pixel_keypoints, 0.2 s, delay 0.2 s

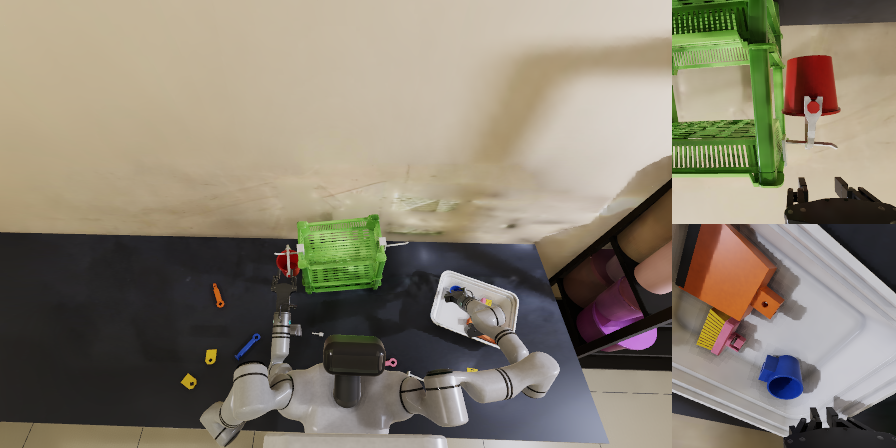R 452 273 1384, -5 -3 100, -97 23 -4, 15. L -178 175 1235, 1 -92 38, -100 -2 -3, 39. Camera 1422, -1 -54 -84

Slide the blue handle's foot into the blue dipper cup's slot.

R629620513623607512612610513 L447626500440574500459575500
